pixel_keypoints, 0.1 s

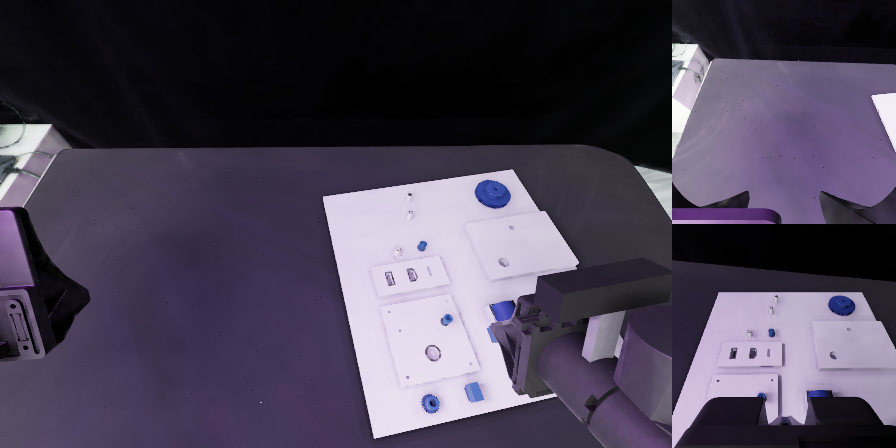R 199 130 396, -14 -35 93, 98 -15 10, 6. L -262 69 282, -9 -24 97, 100 -6 8, 73. Camera 491, 1 -55 -84

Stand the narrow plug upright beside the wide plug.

R788862453680709464695704464 L086788500258613501142626500
